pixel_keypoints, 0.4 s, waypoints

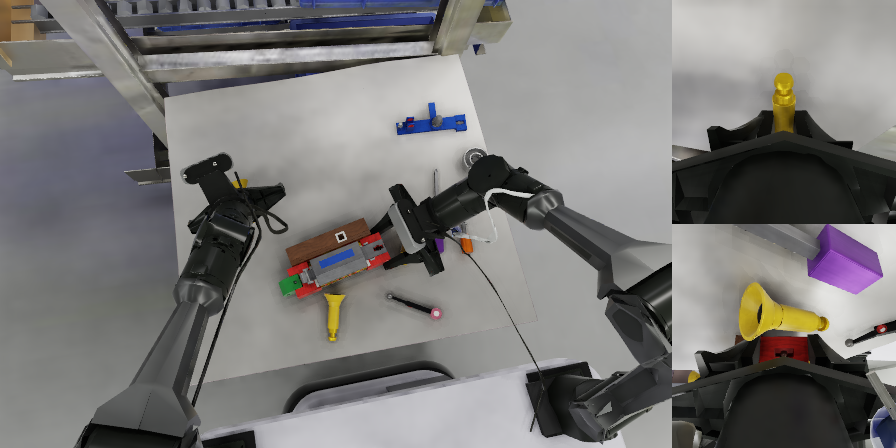R 84 40 747, -66 46 60, 38 89 -26, 50. L -163 -46 748, -10 -30 95, -92 38 2, 17. Camera 750, 1 -27 -96

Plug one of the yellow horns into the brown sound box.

R603486500545524493551546507 L436502491442473495453466492
